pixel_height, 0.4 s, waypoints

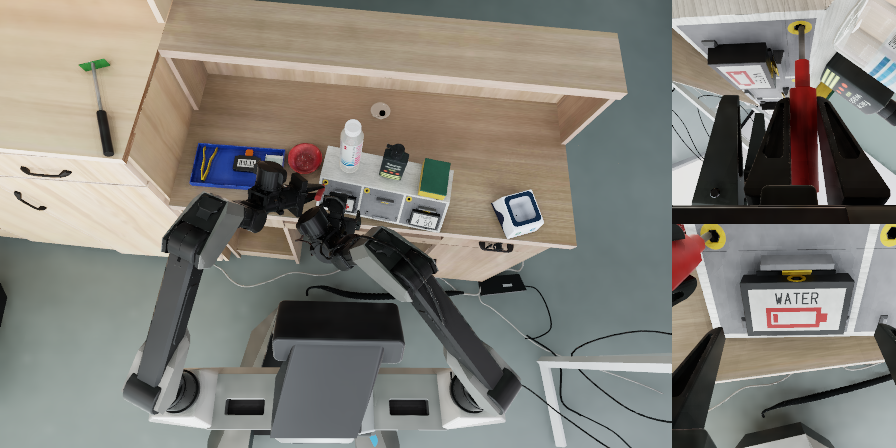R 23 951 373, 17 58 80, 98 0 -21, 93. L -31 912 413, 76 51 41, 19 -77 61, 16. Camera 1018, 1 94 33, 100 -1 0

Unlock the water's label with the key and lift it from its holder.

R340209057497501500496 L320189100499500500484
